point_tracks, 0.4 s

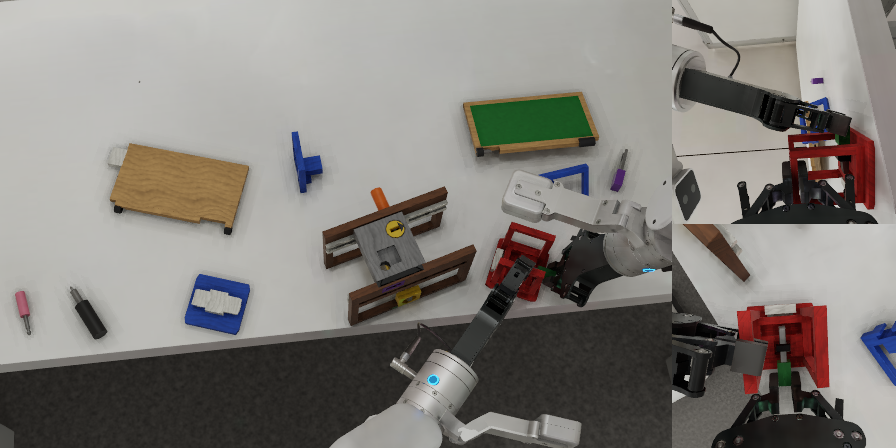R 256 59 1096, -31 24 92, 35 -87 35, 11. L 208 51 1056, 58 -75 32, 0 39 92, 6. Camera 1060, 0 -39 -92
0: (617.8, 252.6, 0.986)
1: (553.5, 287.2, 1.091)
2: (560.7, 263.1, 1.102)
10: (464.7, 354.7, 1.018)
11: (520.6, 273.4, 1.068)
12: (524.8, 265.5, 1.044)

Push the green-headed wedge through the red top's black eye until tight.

0: (613.3, 250.9, 0.987)
1: (550.6, 281.1, 1.094)
2: (555.2, 265.8, 1.101)
10: (470.0, 356.3, 1.017)
11: (526.6, 274.3, 1.064)
12: (529.9, 268.1, 1.046)
